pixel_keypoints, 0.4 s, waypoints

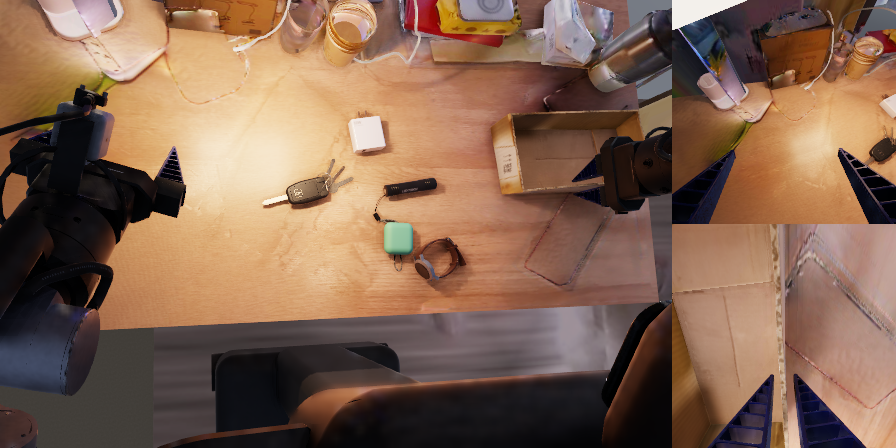R 432 -66 944, -22 10 97, 9 99 -8, 22. L -240 -97 608, 6 -68 73, 94 27 18, 103. Camera 862, 22 -12 -97

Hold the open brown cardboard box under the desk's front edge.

R790427503740437502741453504
